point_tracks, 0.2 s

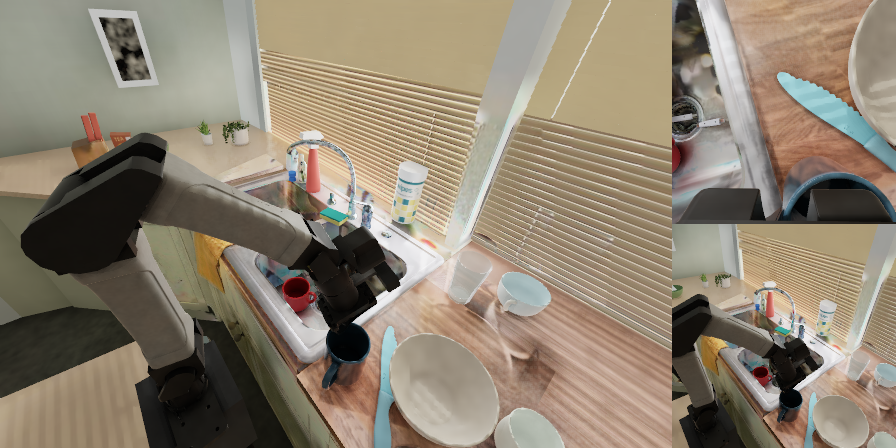R 5 218 567, 32 66 68, 39 56 -73, 7. Camera 611, 5 -80 -59
0: (317.3, 301.7, 0.486)
1: (335.9, 323.7, 0.577)
2: (341.0, 334.4, 0.558)

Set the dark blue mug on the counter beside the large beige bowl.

0: (319.2, 306.2, 0.493)
1: (341.0, 326.7, 0.582)
2: (345.1, 334.6, 0.568)
